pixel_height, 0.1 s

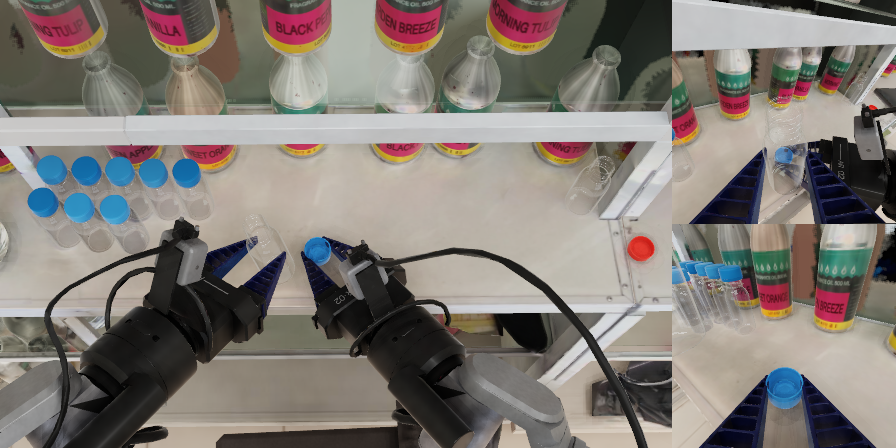R -24 971 362, -60 24 76, 79 4 61, 32. L -77 855 318, 58 31 75, 82 -21 -54, 38. Camera 1013, 0 93 38, 100 0 0

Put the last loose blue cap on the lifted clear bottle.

R317244088486499517468 L266251157500500500462
